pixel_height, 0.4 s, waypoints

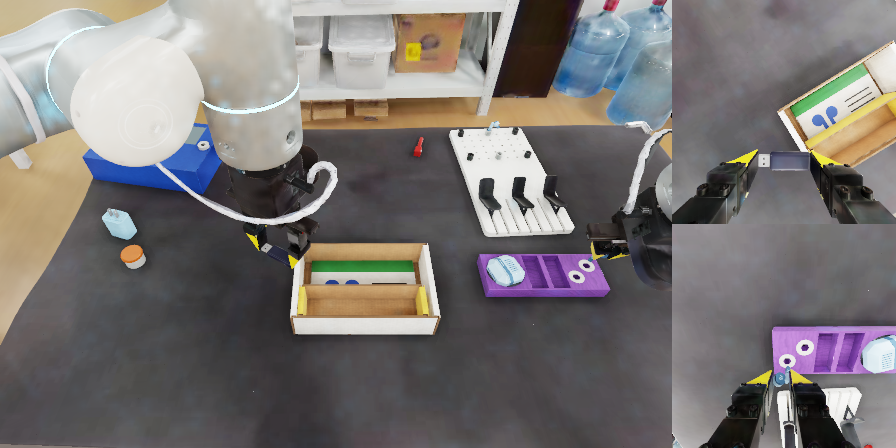R 407 532 417, 0 94 34, -100 0 1, 18. L -90 495 390, 0 100 -1, 84 -1 -54, 57. Camera 595, -1 75 67, 100 1 0

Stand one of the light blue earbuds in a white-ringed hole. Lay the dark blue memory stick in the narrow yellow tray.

R603250063500500500495 L320268102500468500489
